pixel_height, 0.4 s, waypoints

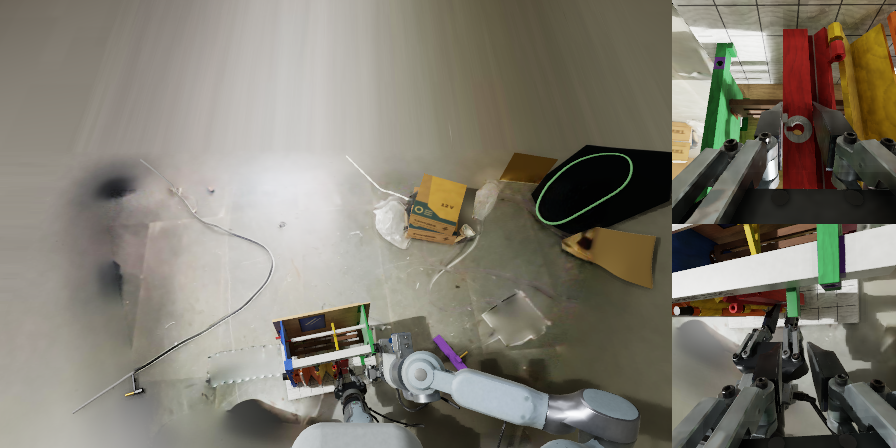R 67 1317 285, -36 91 20, 93 33 17, 21. L 5 1454 320, -14 68 72, -98 1 -20, 22. Camera 1564, -1 87 50, 100 2 0

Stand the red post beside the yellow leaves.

R368372247500500500499 L345370105500500500478
